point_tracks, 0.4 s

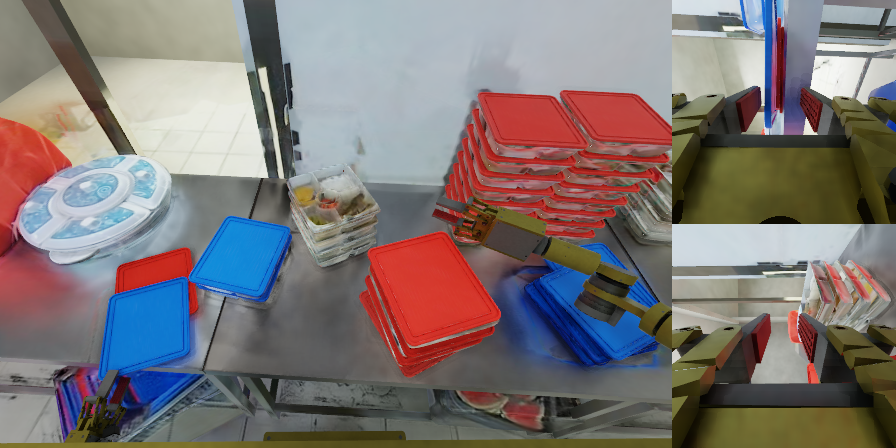R 242 -35 732, -87 -38 33, 0 66 75, 31. L -510 364 747, 3 -75 66, 1 66 75, 46. Base. Head 0 49. Camera 810, 0 -65 -76
0: (495.8, 228.5, 0.693)
1: (444.6, 200.6, 0.713)
2: (439.0, 216.0, 0.751)
10: (89.9, 441.4, 0.668)
11: (124.8, 383.8, 0.772)
12: (110.1, 375.5, 0.722)
base: (0.000, 0.000, 0.000)
head: (-0.001, 0.859)

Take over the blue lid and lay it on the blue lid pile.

0: (495.7, 228.5, 0.693)
1: (444.6, 200.4, 0.712)
2: (438.9, 216.3, 0.752)
10: (87.4, 437.1, 0.664)
11: (117.9, 376.9, 0.751)
12: (113.2, 374.2, 0.735)
head: (0.000, 0.858)
